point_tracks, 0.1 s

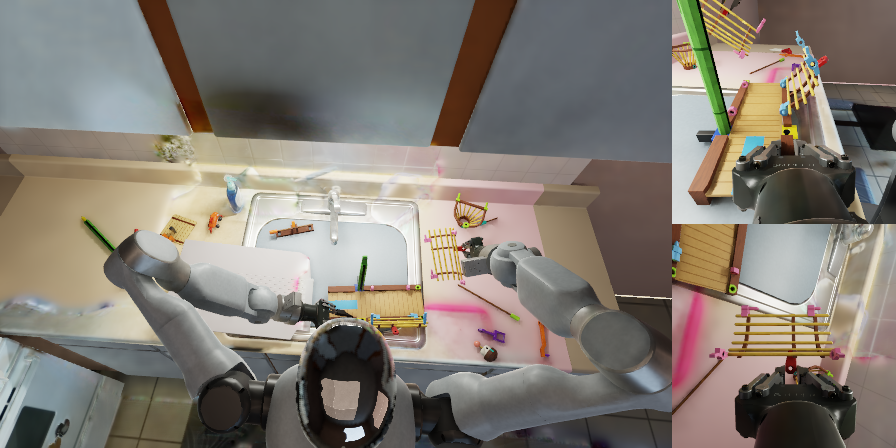R 381 74 1168, -6 -7 100, -19 -98 -8, 17. L 43 294 1210, 86 24 45, 3 85 -52, 19. Camera 1228, 1 -52 -85
0: (480.6, 254.9, 1.049)
1: (464.5, 254.7, 1.170)
2: (462.5, 242.7, 1.167)
10: (315.5, 313.8, 1.157)
11: (350.2, 325.4, 1.200)
12: (349.5, 312.9, 1.220)

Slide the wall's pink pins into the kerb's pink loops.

0: (468.4, 254.6, 1.040)
1: (452.7, 251.9, 1.160)
2: (450.4, 245.7, 1.158)
10: (315.6, 313.7, 1.156)
11: (350.1, 322.2, 1.205)
12: (349.8, 315.9, 1.215)
